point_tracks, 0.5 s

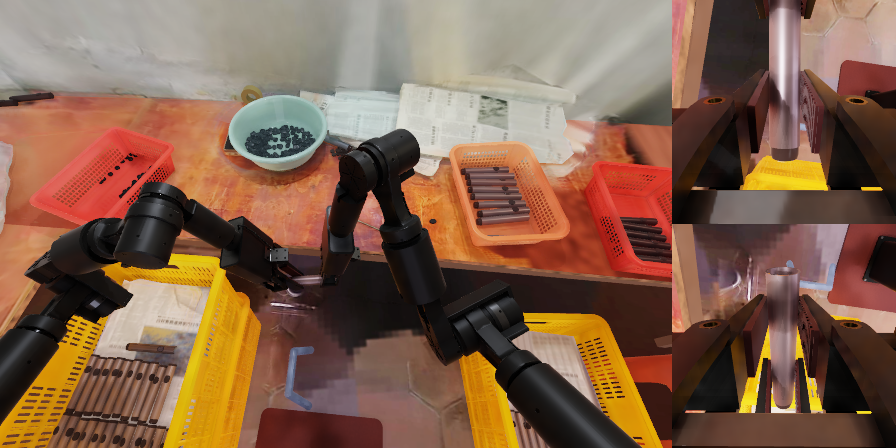R -25 123 704, -15 53 83, 6 85 -53, 22. L -92 129 707, 41 46 79, 6 85 -53, 22. Camera 751, 0 -53 -85
0: (332.3, 254.1, 0.604)
1: (324.6, 269.2, 0.715)
2: (325.4, 286.2, 0.693)
10: (265.2, 261.3, 0.612)
11: (296.0, 288.8, 0.696)
12: (296.1, 271.8, 0.718)

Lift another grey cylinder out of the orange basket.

0: (335.4, 253.2, 0.603)
1: (326.9, 265.6, 0.718)
2: (328.3, 288.8, 0.688)
10: (262.2, 261.9, 0.611)
11: (293.5, 284.8, 0.701)
12: (293.6, 276.6, 0.711)
